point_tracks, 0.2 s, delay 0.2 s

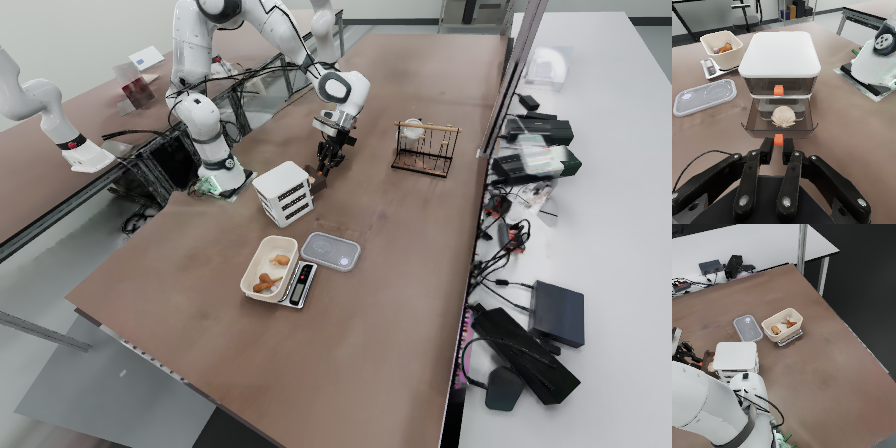R -54 -205 1056, -41 84 35, -63 -54 56, 15. Camera 744, -10 -64 -76
0: (334.6, 143.2, 1.014)
1: (325.0, 173.9, 1.046)
2: (319.6, 170.1, 1.066)

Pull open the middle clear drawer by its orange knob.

0: (347.3, 137.5, 1.032)
1: (335.8, 166.9, 1.070)
2: (332.7, 164.7, 1.081)
